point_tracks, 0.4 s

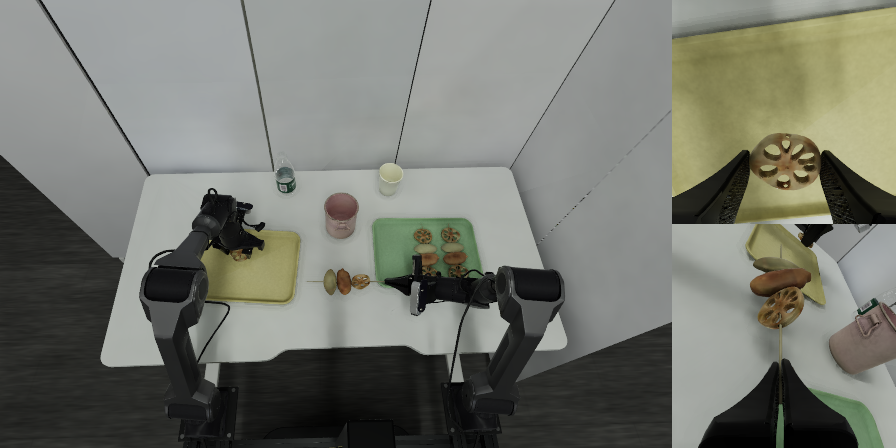R 141 151 1036, -88 -6 48, 1 -99 -11, 1. L -264 75 1073, -2 51 86, 98 18 -9, 54. Camera 1034, 2 -50 -86
0: (435.5, 288.1, 0.978)
1: (389.8, 285.6, 1.037)
2: (390.0, 277.7, 1.034)
10: (229.2, 229.3, 0.970)
11: (251.7, 254.1, 1.069)
12: (225.7, 248.9, 1.076)

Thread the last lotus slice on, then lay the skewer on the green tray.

0: (435.4, 288.1, 0.978)
1: (389.7, 285.4, 1.037)
2: (389.9, 277.9, 1.035)
10: (239.9, 235.9, 0.945)
11: (258.5, 264.4, 1.040)
12: (237.3, 250.8, 1.058)
